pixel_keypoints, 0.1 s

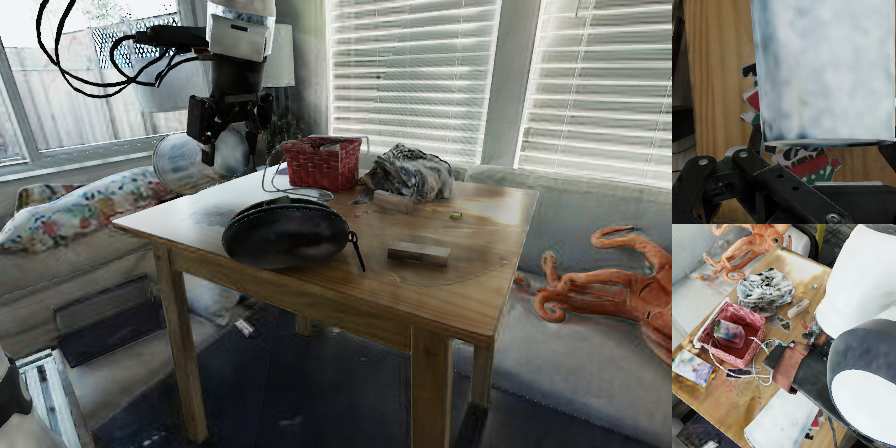R -173 -107 614, -23 82 52, 57 -33 76, 83. Camera 231, -2 -92 -38

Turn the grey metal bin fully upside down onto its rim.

R378245491369375495402365448
